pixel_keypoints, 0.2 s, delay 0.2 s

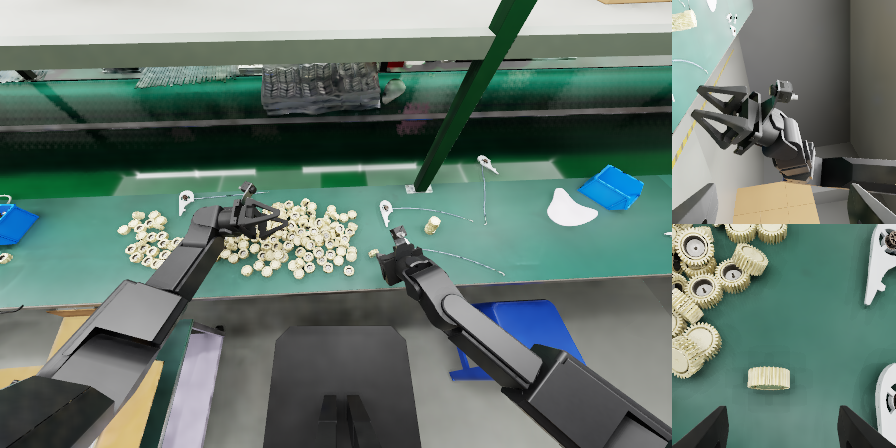R 141 81 588, -26 -23 94, 92 -34 18, 51. L -136 -13 510, 100 -5 -7, -8 -37 -92, 60. Base. Camera 641, 0 -50 -87

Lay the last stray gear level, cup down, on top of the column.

R573577518538554516558542513 L396496500437480493449502506 B500500500
